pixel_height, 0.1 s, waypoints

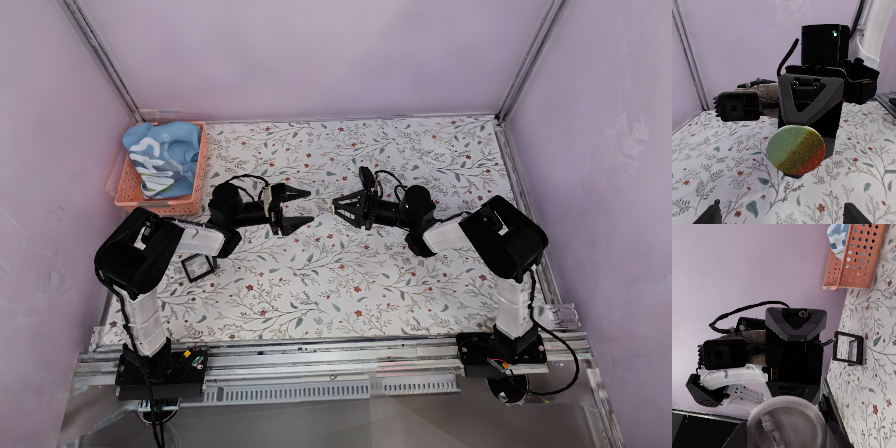R 5 813 503, -99 -7 13, -5 99 15, 42. L -66 815 503, 99 -2 14, 14 11 -98, 66. Camera 995, 0 87 49, 100 0 0

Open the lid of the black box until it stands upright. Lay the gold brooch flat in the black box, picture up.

R337206183500500501494 L307205190506502496499
